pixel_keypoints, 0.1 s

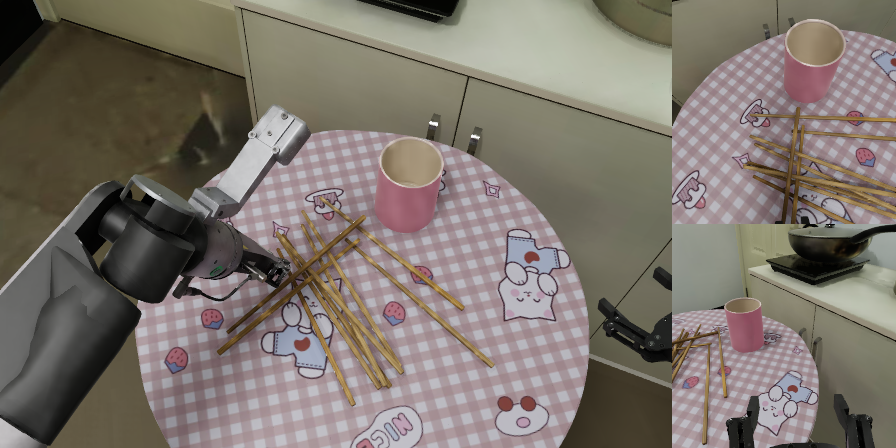R 329 78 749, -46 -59 66, 88 -41 24, 70. L -74 43 810, 31 13 94, 79 52 -33, 16. Camera 823, 0 -53 -85

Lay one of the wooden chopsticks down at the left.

L415512522466546519447523518
